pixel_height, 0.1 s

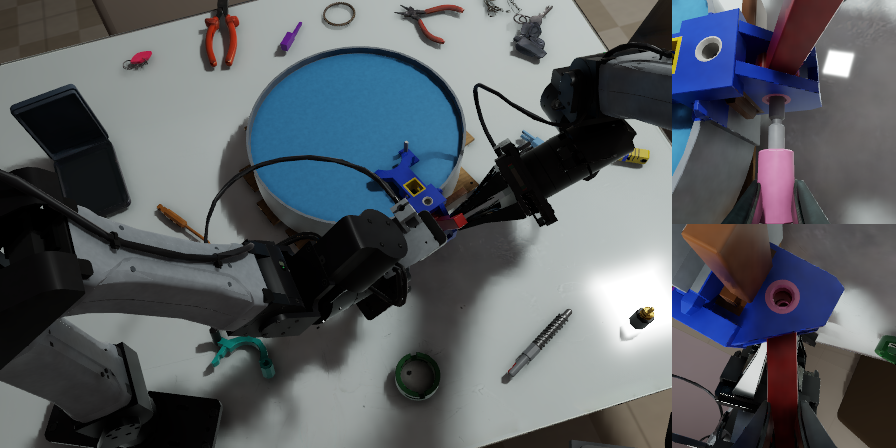R 107 635 343, -85 43 -30, 50 49 -71, 13. L 27 680 318, 48 68 55, 55 25 -79, 15. Camera 737, -6 88 47, 100 7 0

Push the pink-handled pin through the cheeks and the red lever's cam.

R464216101500500500487 L400250055500500499485
